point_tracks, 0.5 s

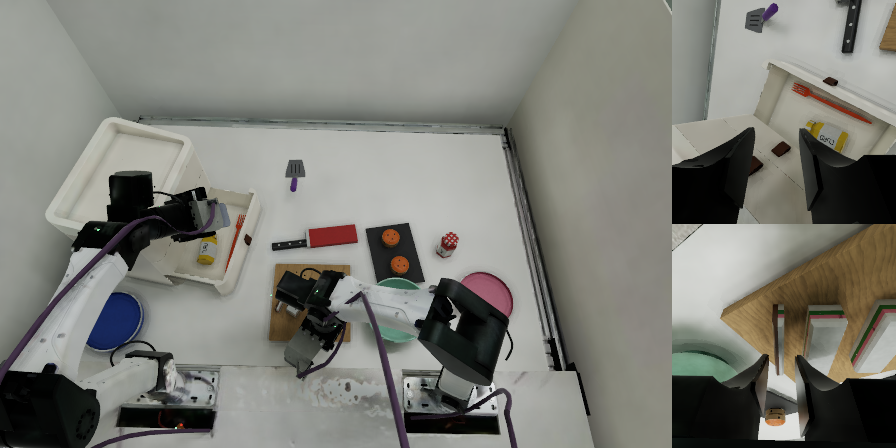R -5 211 917, -3 47 88, -85 -48 22, 23. L -276 -26 851, 55 -20 81, 22 97 9, 42. Camera 963, 2 -47 -88
0: (335.4, 300.3, 0.811)
1: (341.9, 320.9, 0.912)
2: (325.8, 311.0, 0.922)
10: (154.0, 222.8, 0.753)
11: (209.6, 226.0, 0.853)
12: (202.5, 197.8, 0.848)

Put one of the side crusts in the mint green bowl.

0: (336.0, 303.3, 0.824)
1: (342.9, 322.7, 0.926)
2: (327.1, 313.1, 0.935)
10: (154.0, 222.9, 0.753)
11: (209.6, 226.2, 0.853)
12: (202.4, 197.7, 0.848)
